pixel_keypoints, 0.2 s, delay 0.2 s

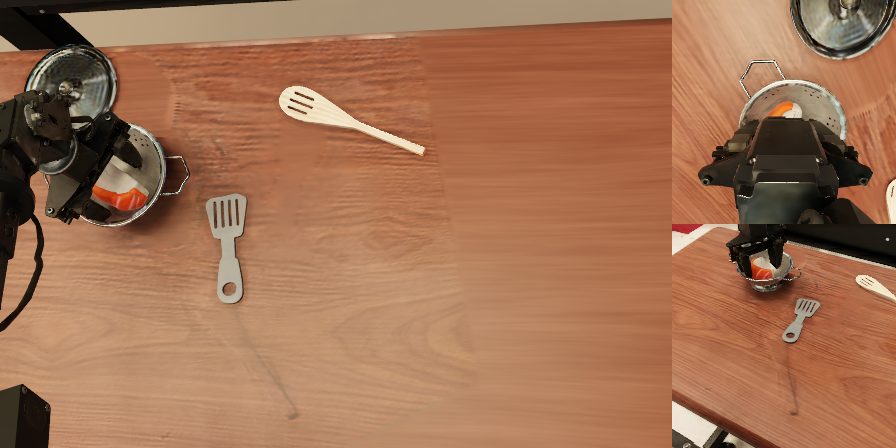R -200 -38 769, 20 21 96, 51 -85 8, 44. Camera 724, -20 -23 -95

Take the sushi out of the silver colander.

R204376500263467501288407499
